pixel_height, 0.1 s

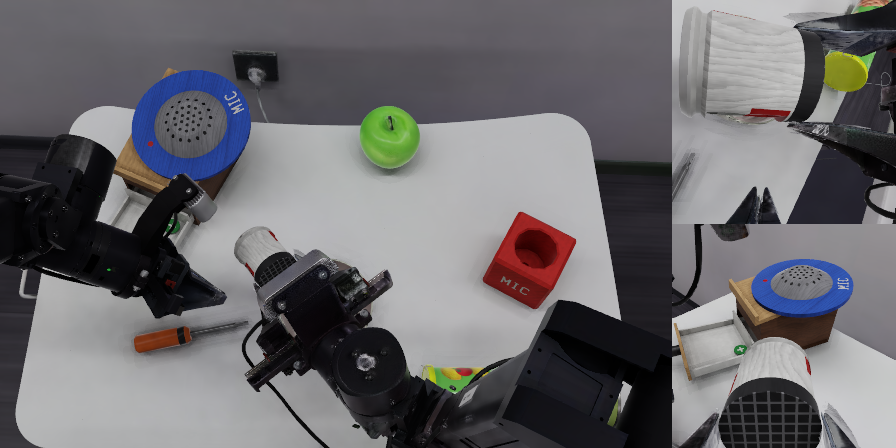R -43 719 282, -56 26 79, 79 -10 60, 48. L -115 727 267, 76 65 -7, 46 -60 -66, 0. Camera 865, 2 90 43, 100 -2 0

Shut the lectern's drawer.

R286278147498501500490 L209296135502498502513
